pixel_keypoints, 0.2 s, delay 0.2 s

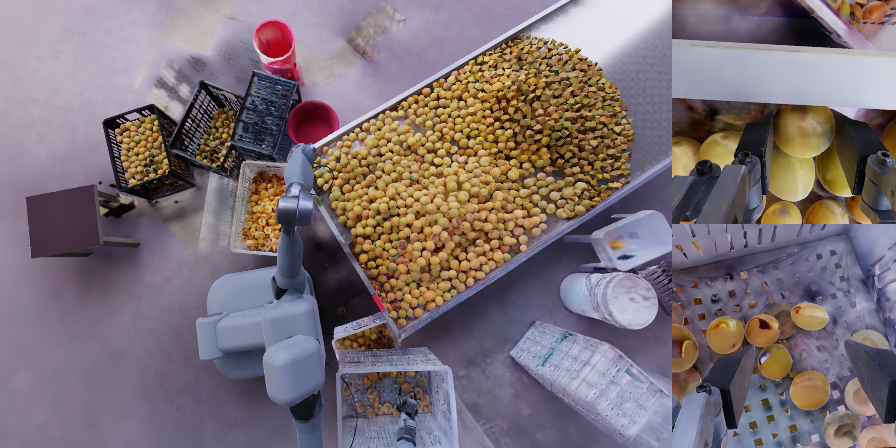R 343 795 1329, 25 -34 91, 96 21 -18, 60. L -136 -242 1424, -1 12 99, -57 -82 10, 35. Camera 1417, 1 -11 -99

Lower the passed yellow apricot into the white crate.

R579814398571764400587770400 L474420437476427442480437441
